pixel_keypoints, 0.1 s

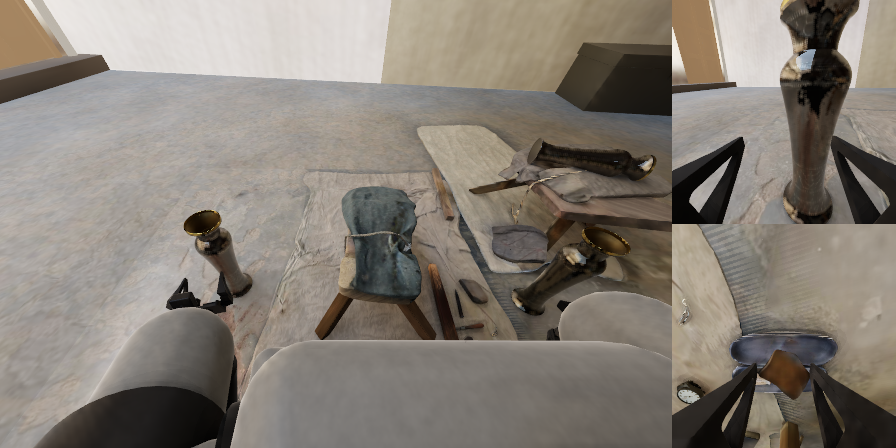R 585 344 616, 0 67 74, 96 20 -18, 55. L -358 150 636, -22 -81 54, 97 -16 16, 90. Base. Camera 731, 1 -70 -71

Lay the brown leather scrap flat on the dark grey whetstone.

R754668496702683497729690507 L365651500392575501345588499
